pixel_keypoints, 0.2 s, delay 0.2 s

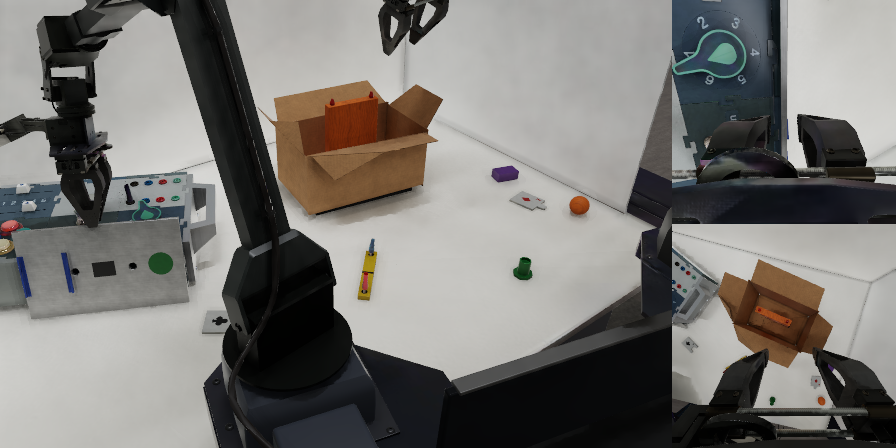R 111 -300 971, -26 65 71, 65 -42 63, 66. L -327 -17 812, 3 95 32, 16 32 -93, 24. Camera 586, 0 -83 -56

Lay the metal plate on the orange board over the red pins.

R595129500551233498584214502 L249371507261510502267494507
